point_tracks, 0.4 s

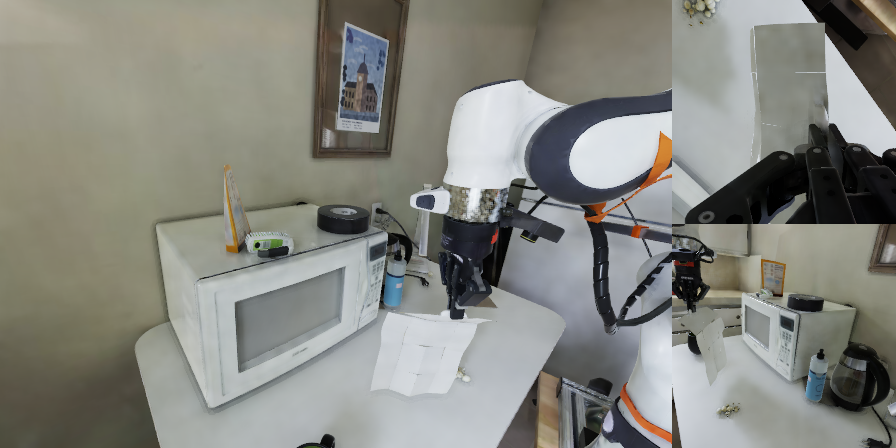R 204 146 479, 0 94 33, 5 33 -94, 9. Camera 580, 6 -95 -31
0: (465.9, 245.1, 0.439)
1: (451.8, 304.9, 0.492)
2: (459.4, 315.3, 0.465)

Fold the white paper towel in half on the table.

0: (468.6, 243.3, 0.438)
1: (456.0, 305.6, 0.485)
2: (461.7, 312.7, 0.466)
